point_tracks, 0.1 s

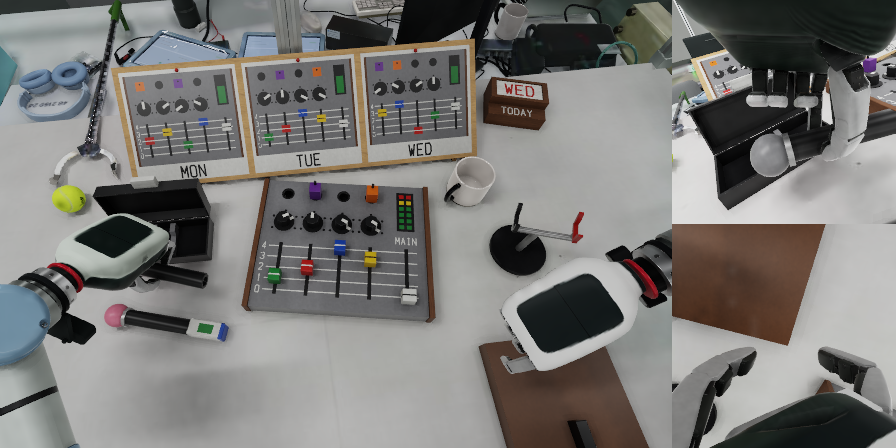R 309 209 599, 0 46 89, -93 33 -17, 52, tips 30 97 209, 31 163 208, 11 102 144, -14 105 142, -31 108 141. L -352 96 729, -4 44 89, 19 -87 44, 29, tips -30 97 212, -32 141 212, -14 98 148, 10 103 143, 26 109 141. Camera 779, 0 -46 -89
0: (564.1, 337.7, 0.492)
1: (541.9, 342.3, 0.605)
2: (505.2, 359.4, 0.593)
3: (0.030, 0.097, 0.209)
4: (0.031, 0.163, 0.208)
5: (0.011, 0.102, 0.144)
6: (-0.014, 0.105, 0.142)
7: (-0.031, 0.108, 0.141)
10: (133.3, 249.0, 0.622)
11: (165.5, 260.7, 0.740)
12: (155.5, 283.5, 0.718)
13: (-0.030, 0.097, 0.212)
14: (-0.032, 0.141, 0.212)
15: (-0.014, 0.098, 0.148)
16: (0.010, 0.103, 0.143)
17: (0.026, 0.109, 0.141)

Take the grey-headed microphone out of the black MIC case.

0: (564.0, 337.6, 0.492)
1: (542.3, 342.2, 0.605)
2: (504.9, 359.5, 0.593)
3: (0.030, 0.098, 0.208)
10: (136.8, 289.2, 0.576)
11: (166.8, 303.4, 0.687)
12: (160.0, 312.9, 0.678)
14: (-0.032, 0.140, 0.212)
